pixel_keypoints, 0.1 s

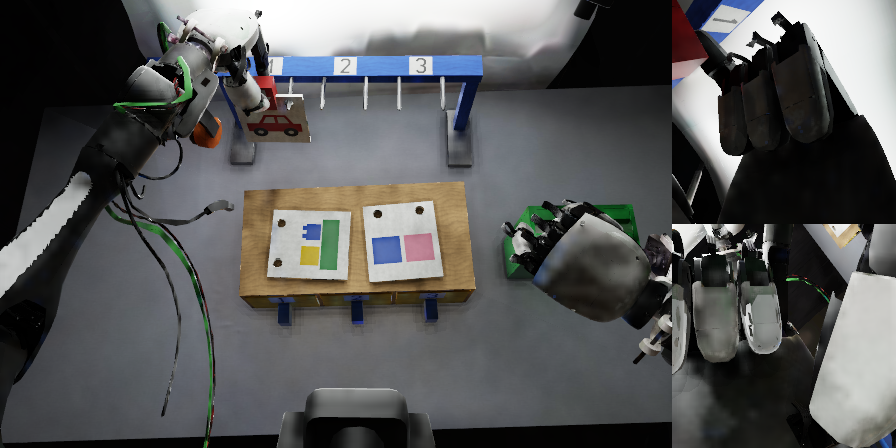R 250 26 637, -28 9 95, 82 54 19, 47, tips 39 111 70, 42 38 76, 26 76 4, 40 74 -8, 53 73 -26. L -107 -198 781, 76 25 60, 2 -93 36, 29, tips 36 -101 71, 36 -46 73, 20 -73 12, 33 -72 -2, 47 -71 -16. Camera 862, -7 -35 -93

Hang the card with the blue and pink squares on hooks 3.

R789522500686508499731556501t500500500i500500500 L352243499430271501426324495t500497501i500502501
